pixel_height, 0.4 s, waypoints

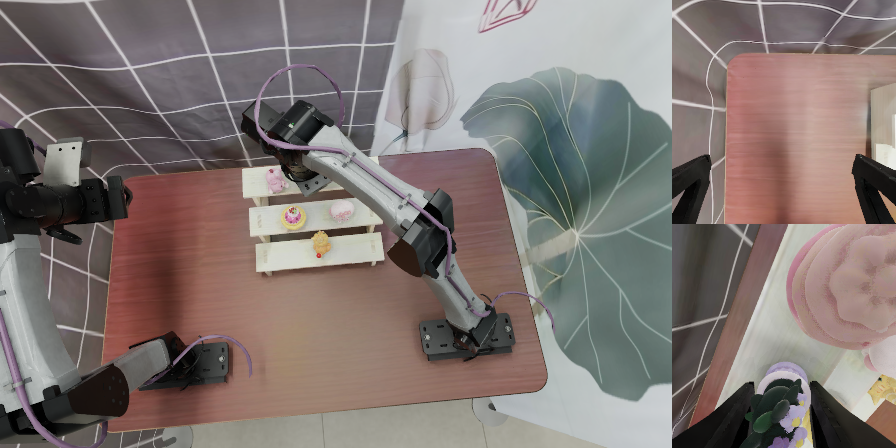R -59 747 364, 7 97 23, 51 16 -84, 34. L -415 632 265, -4 89 45, 99 -1 10, 90. Camera 941, -1 95 32, 100 1 0

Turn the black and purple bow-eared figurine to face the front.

R316174195502501496493 L100199309
